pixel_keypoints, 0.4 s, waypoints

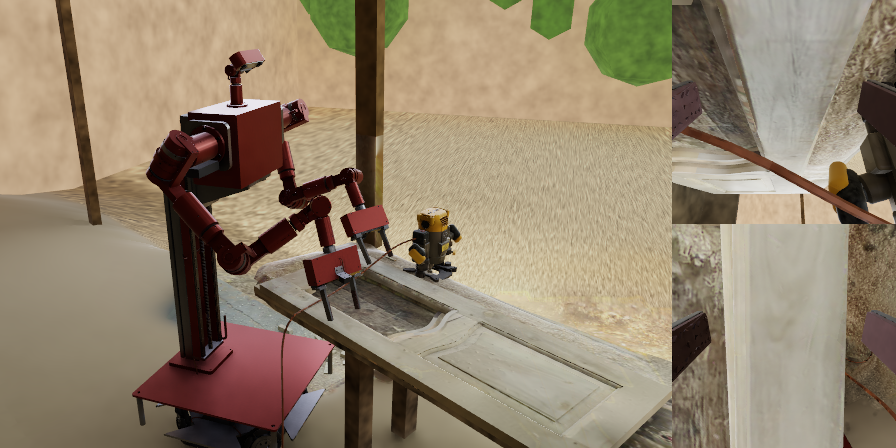R 21 242 1654, 23 97 8, -76 23 -61, 94. L 146 111 1999, 36 92 -13, 77 -21 61, 94. Camera 879, 0 -94 -34

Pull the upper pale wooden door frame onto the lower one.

R498569500522621499492640500 L531504502556547502532559502
